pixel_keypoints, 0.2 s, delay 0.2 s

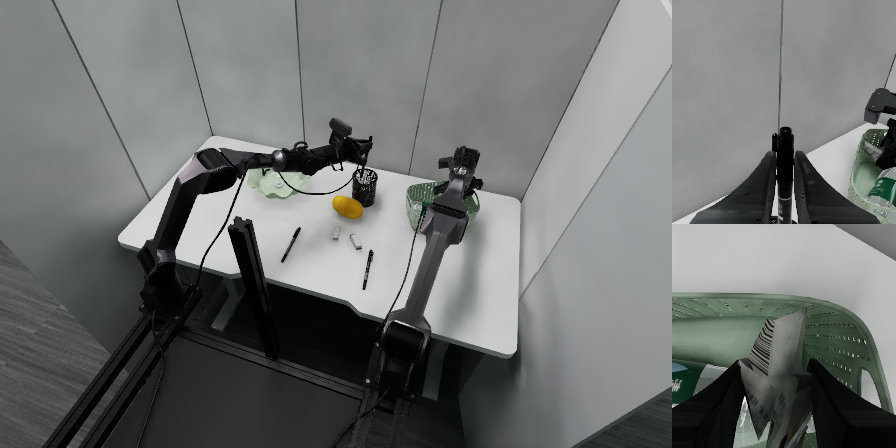R 378 -83 1271, 12 43 89, 99 -16 -6, 40. L 92 -235 1183, 79 -31 52, 59 58 -56, 11. Camera 945, 0 -68 -74

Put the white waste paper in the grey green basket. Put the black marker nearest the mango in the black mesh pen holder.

R622432503608465502624461502 L502414535535400531531394527
